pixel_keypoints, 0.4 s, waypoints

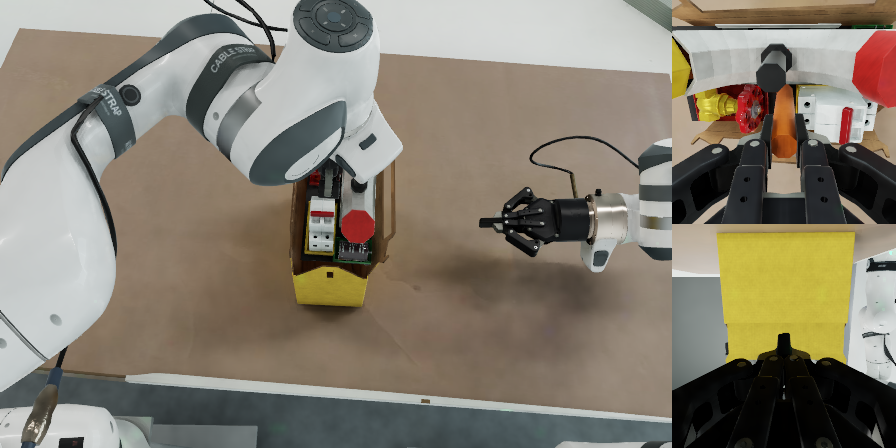R 267 -2 917, -98 3 18, -5 90 -43, 0. L -7 -74 764, -1 29 96, -7 95 -29, 19. Camera 965, 2 -43 -90

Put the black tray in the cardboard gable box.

R720495500 L488393470488453479490433472
